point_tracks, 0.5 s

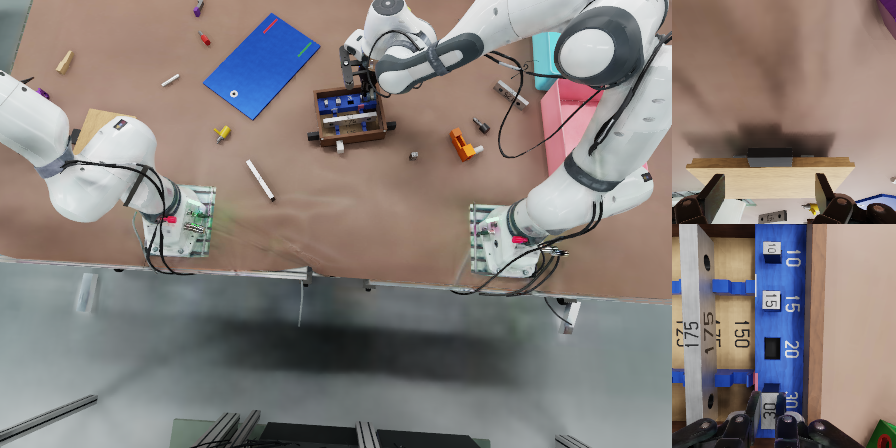R 94 -419 1088, -6 22 97, -15 -97 21, 14. L -887 -305 1036, 69 29 66, 19 -96 22, 73. Camera 1035, 0 -22 -98
0: (370.9, 71.2, 0.971)
1: (365.8, 100.3, 1.084)
2: (364.1, 91.1, 1.091)
10: (-2.2, 105.5, 0.956)
11: (56.1, 112.4, 1.046)
12: (44.9, 139.3, 1.025)

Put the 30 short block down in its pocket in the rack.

0: (372.7, 72.4, 0.979)
1: (365.7, 99.7, 1.093)
2: (364.7, 94.2, 1.097)
10: (-2.1, 105.6, 0.956)
11: (56.2, 112.4, 1.046)
12: (44.8, 139.4, 1.025)
